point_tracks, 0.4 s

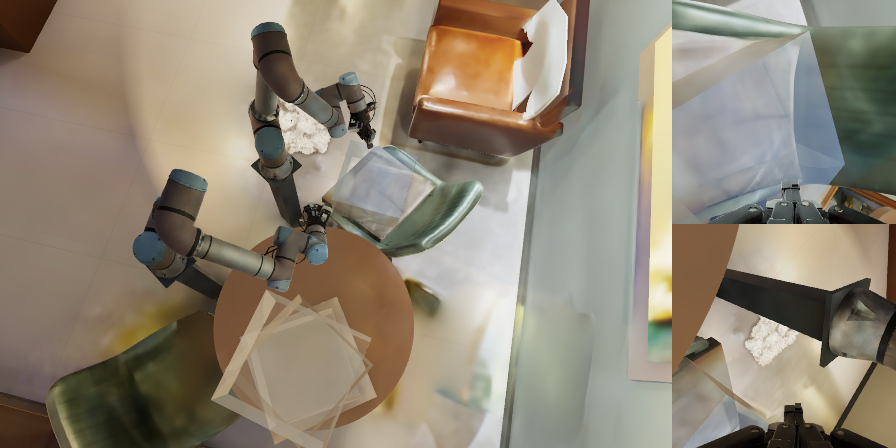R -91 -68 1788, -8 -58 81, -47 -70 -54, 1. L 148 -341 1920, 32 79 53, 53 31 -79, 0. Camera 1799, 0 -30 -95
0: (314.8, 224.3, 1.691)
1: (315.0, 209.0, 1.794)
2: (312.5, 205.3, 1.783)
10: (361.9, 120.6, 1.856)
11: (371.3, 146.1, 1.912)
12: (368.6, 145.3, 1.927)

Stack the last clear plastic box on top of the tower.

0: (351.9, 214.3, 1.796)
1: (346.4, 211.9, 1.915)
2: (342.5, 209.6, 1.909)
10: (363.6, 110.0, 1.961)
11: (374.0, 133.0, 2.022)
12: (370.5, 133.1, 2.035)
